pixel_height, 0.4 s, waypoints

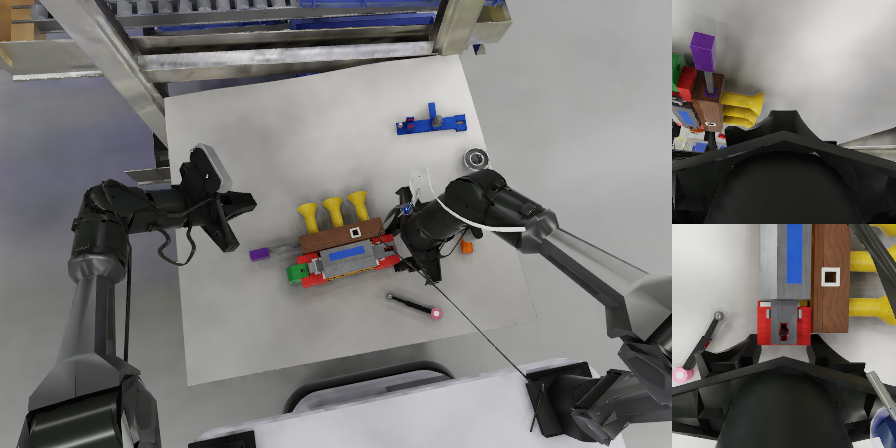R 110 726 161, -34 93 -12, -25 3 97, 50. L -144 670 226, 63 71 31, -52 9 85, 0. Camera 750, 1 96 27, 100 -1 0

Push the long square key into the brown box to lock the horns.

R398248025500500500458 L228233056494487498500
